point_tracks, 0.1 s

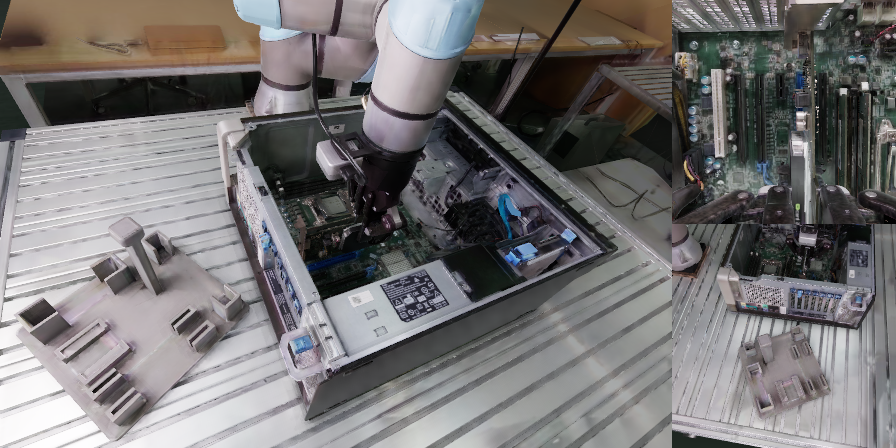R 41 8 520, -15 65 75, -41 -73 55, 16. Camera 495, 15 -65 -74
0: (383.0, 168.9, 0.430)
1: (368.3, 238.2, 0.510)
2: (357.6, 220.9, 0.529)

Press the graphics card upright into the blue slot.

0: (382.2, 169.9, 0.430)
1: (365.4, 235.1, 0.515)
2: (359.4, 225.4, 0.526)
